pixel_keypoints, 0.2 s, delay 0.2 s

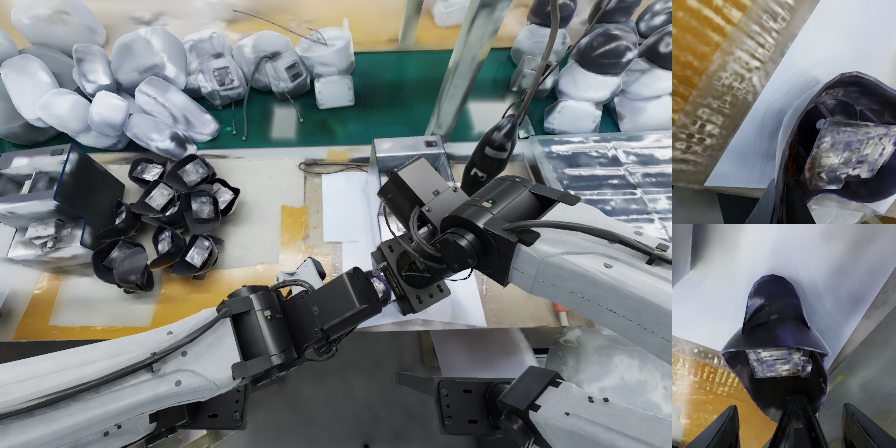R 84 101 449, -27 46 85, 42 85 -32, 51. L 26 151 479, 41 16 90, 67 -72 -18, 3. Camera 543, -2 -44 -90

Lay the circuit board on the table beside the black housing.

R587558519538569512558623516 L483647511519625508512635506
